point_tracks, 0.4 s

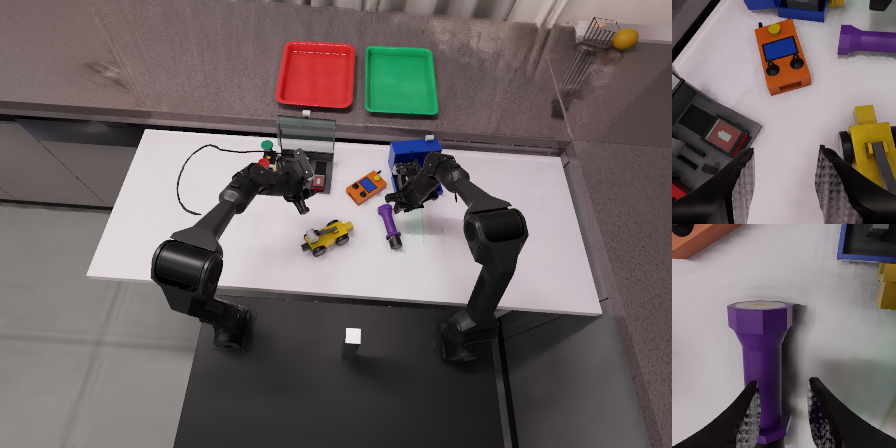R 192 -46 1061, -29 43 86, 94 -6 35, 28. L -70 -98 955, 53 -1 85, 41 88 -24, 35. Camera 995, 2 -46 -89
0: (420.7, 187.5, 0.958)
1: (393.7, 208.8, 1.052)
2: (407.7, 208.1, 1.069)
10: (279.7, 183.6, 0.853)
11: (313.7, 196.2, 0.948)
12: (305.5, 178.4, 0.961)

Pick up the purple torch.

0: (418.7, 192.4, 0.957)
1: (391.2, 216.0, 1.044)
2: (404.9, 215.7, 1.062)
10: (284.4, 184.9, 0.839)
11: (321.3, 201.6, 0.923)
12: (315.9, 182.3, 0.940)
